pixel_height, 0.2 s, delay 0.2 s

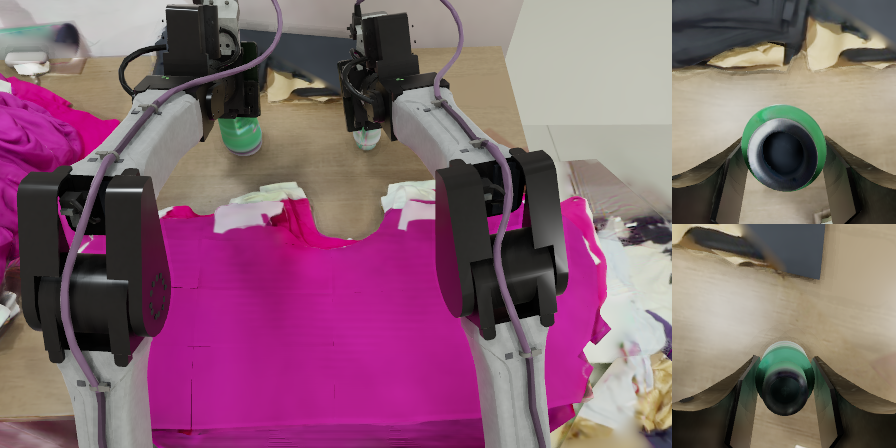R 43 658 612, -17 65 74, 98 1 22, 41. L -166 617 607, 4 58 81, 100 0 -5, 57. Camera 726, -1 85 52, 100 1 0

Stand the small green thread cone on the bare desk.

R374114059500502499483 L232099106499501500484
